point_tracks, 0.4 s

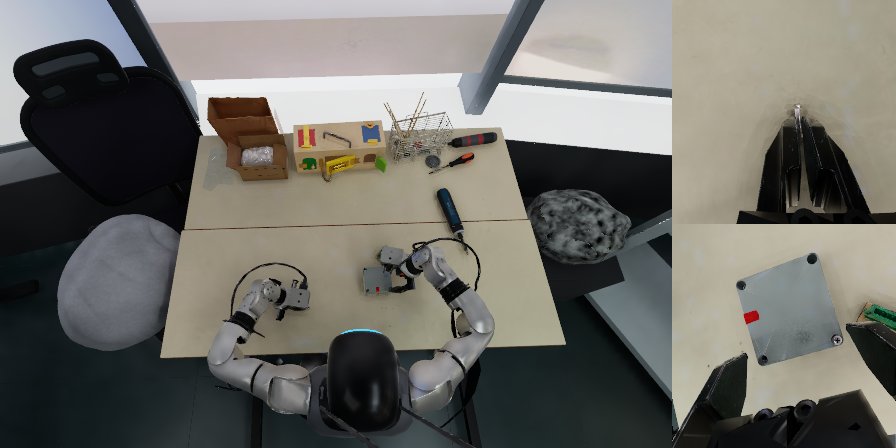R 155 152 984, -49 40 77, -6 -90 43, 78. L -99 249 1016, 56 44 70, -19 89 -42, 4. Camera 1040, -1 -41 -91
0: (417.7, 263.6, 0.891)
1: (391.8, 293.2, 0.963)
2: (387.4, 260.3, 1.005)
10: (275.6, 295.1, 0.933)
11: (302.2, 311.0, 1.012)
12: (304.0, 303.1, 1.021)

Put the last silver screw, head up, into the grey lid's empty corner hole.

0: (417.3, 263.6, 0.890)
1: (391.3, 293.3, 0.962)
2: (386.8, 259.9, 1.004)
10: (274.8, 293.9, 0.931)
11: (301.8, 308.4, 1.012)
12: (303.2, 301.7, 1.020)
